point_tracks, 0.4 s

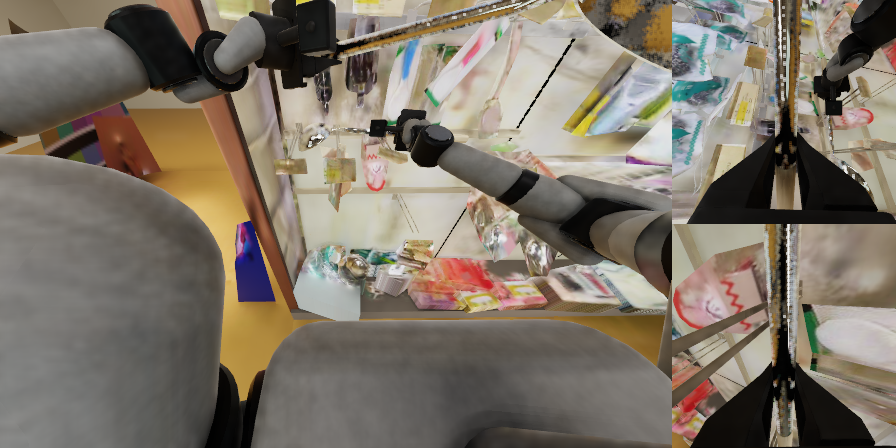R 205 -281 592, 5 -33 94, 8 -94 -34, 18. L -2 -295 325, 80 -33 50, 2 84 54, 21. Base. Camera 289, 0 -70 -71
0: (414.4, 129.7, 0.479)
1: (400.0, 141.5, 0.599)
2: (402.4, 128.2, 0.586)
10: (266.1, 43.3, 0.265)
11: (334.9, 68.5, 0.336)
12: (334.4, 37.0, 0.314)
base: (0.000, 0.000, 0.000)

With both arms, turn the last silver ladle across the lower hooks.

0: (410.3, 127.3, 0.500)
1: (398.1, 136.3, 0.616)
2: (399.2, 129.6, 0.610)
10: (266.1, 43.4, 0.265)
11: (334.8, 60.9, 0.330)
12: (334.5, 45.5, 0.319)
